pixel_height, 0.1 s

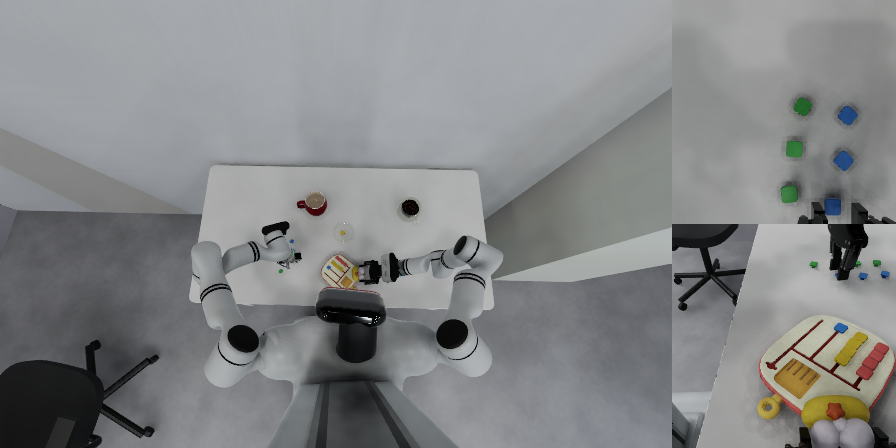R 103 1239 192, -70 71 0, 1 0 100, 52. L -181 1240 242, 0 100 0, 98 0 21, 27. Camera 1264, 0 95 30, 100 0 0

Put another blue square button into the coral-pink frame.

R363273026500500500494 L292262017500500500501
